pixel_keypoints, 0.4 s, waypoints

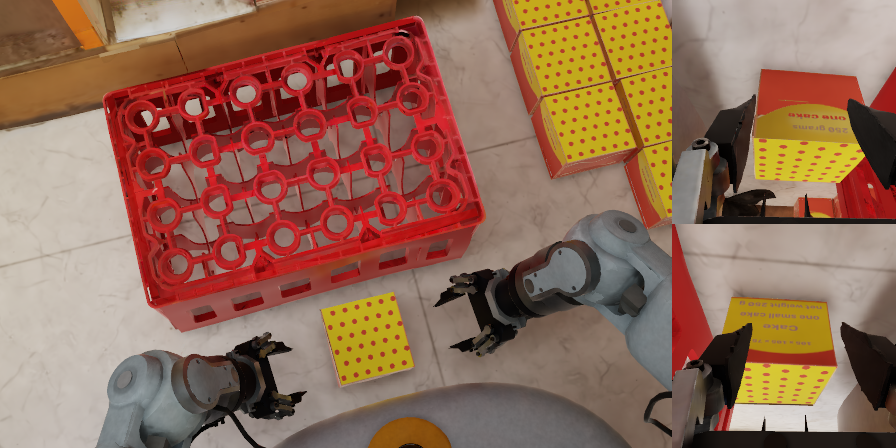R 149 136 1133, -46 34 82, 31 93 -21, 56. L -54 197 1120, 44 7 90, -31 -93 22, 56. Camera 1227, 0 -23 -97

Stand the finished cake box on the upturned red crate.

R661618499598610500617695499 L415730500454674500472761499
